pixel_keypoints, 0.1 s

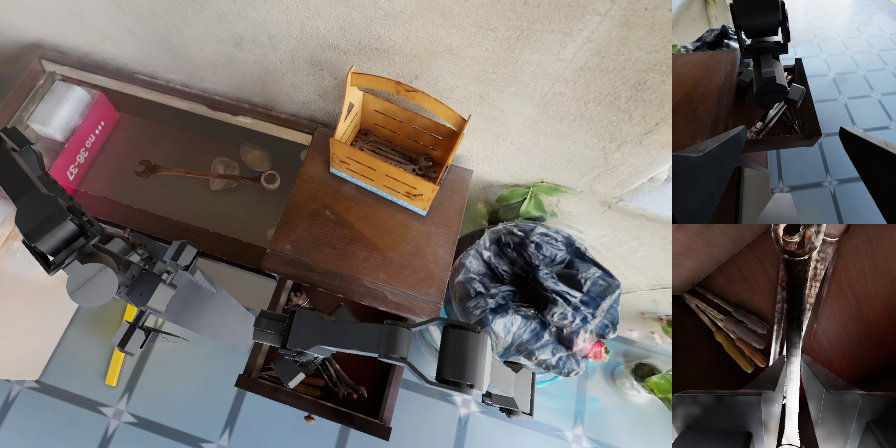R -35 268 896, 3 38 92, 75 -62 23, 11. L -234 149 697, 69 52 49, -41 85 -32, 86. Camera 881, 0 -37 -93

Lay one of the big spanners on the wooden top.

R481662434482679444488666443 L294584500344678500377591500
